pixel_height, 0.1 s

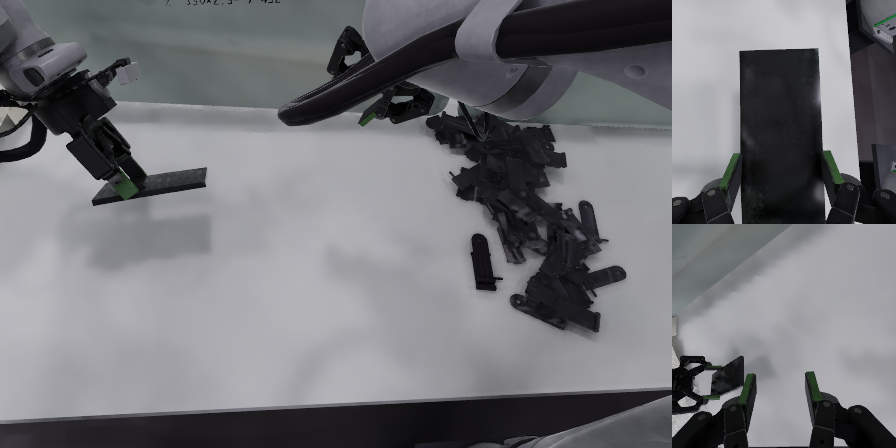R 86 466 482, -36 90 25, 85 42 -31, 50. L -216 634 438, 61 68 -41, 12 -59 -80, 74. Camera 742, 12 84 53, 99 -14 0

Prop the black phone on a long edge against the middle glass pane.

R314097256493508510499 L159165125482474498460
